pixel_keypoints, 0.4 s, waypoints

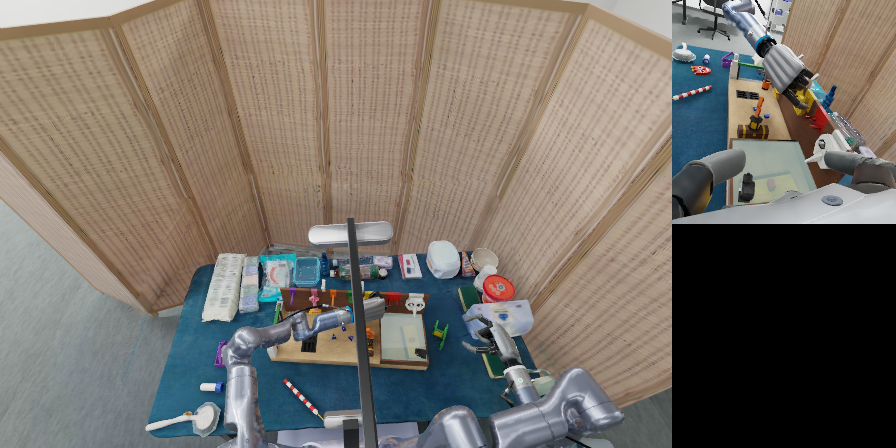R 402 333 986, -88 -7 46, 29 -86 41, 61, tips -15 88 131, -23 143 135, -28 81 85, -45 82 78, -63 85 73. L 129 286 1187, 8 -3 100, 100 3 -8, 62, tips -2 83 132, 13 139 149, 16 84 79, 34 90 74, 51 88 66. Camera 1252, -2 -69 -73

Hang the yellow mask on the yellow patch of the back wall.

R674676500628683498632640502t500500500i500500500 L536628504540614505530614503t500500500i500500500
